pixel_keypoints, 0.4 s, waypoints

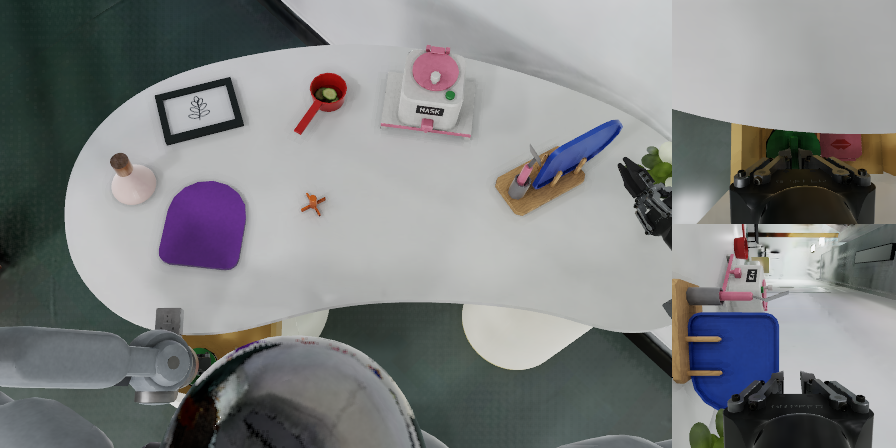R 463 -92 1092, -49 -81 33, 0 -38 -93, 19. L -264 266 1289, 0 20 98, 100 -1 0, 10. Camera 1143, 0 -39 -92

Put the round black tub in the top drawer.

R835504500781424502793405498 L348708520366708518356708518
